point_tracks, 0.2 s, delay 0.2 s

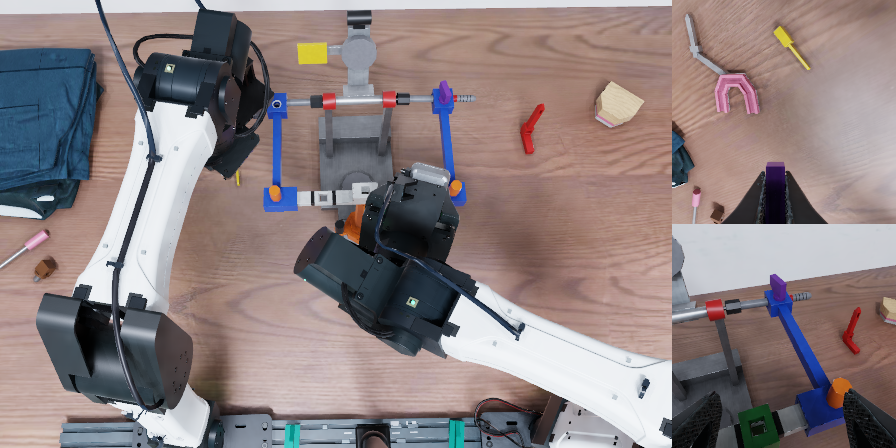R 103 -42 693, 30 -73 62, 95 26 -16, 59. L -167 -102 764, -19 8 98, 79 60 10, 7. Camera 891, 0 -33 -94
0: (396.7, 265.2, 0.619)
1: (388.9, 181.7, 0.699)
2: (451.6, 198.1, 0.687)
10: (210.3, 126.1, 0.647)
11: (221.0, 154.9, 0.766)
12: (204.5, 142.4, 0.763)

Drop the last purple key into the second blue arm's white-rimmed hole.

0: (396.6, 265.1, 0.619)
1: (388.8, 181.5, 0.700)
2: (452.0, 198.1, 0.687)
10: (265.2, 90.5, 0.637)
11: (276.5, 105.8, 0.757)
12: (260.8, 104.4, 0.755)
